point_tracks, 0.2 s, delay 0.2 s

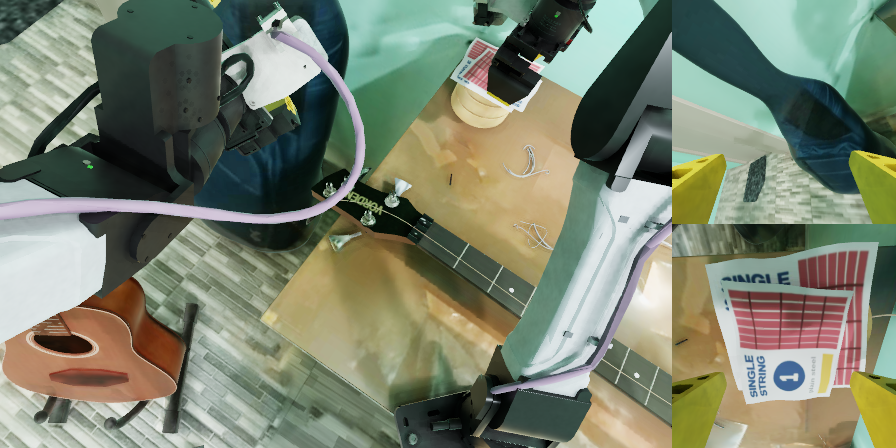R 259 -215 612, -9 38 92, 60 -72 35, 94. L -93 -173 430, 15 -71 68, 53 64 55, 94. Camera 545, 10 -40 -91
0: (566.4, 1.7, 0.501)
1: (498.7, 98.2, 0.592)
2: (534.6, 50.3, 0.632)
10: (199.9, 117.1, 0.348)
11: (278.4, 98.0, 0.462)
12: (204.3, -0.9, 0.399)

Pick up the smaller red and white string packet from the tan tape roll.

0: (566.2, 6.1, 0.503)
1: (499.1, 103.0, 0.590)
2: (533.8, 56.7, 0.634)
10: (245.1, 109.6, 0.389)
11: (315.0, 86.6, 0.495)
12: (267.9, -13.7, 0.419)
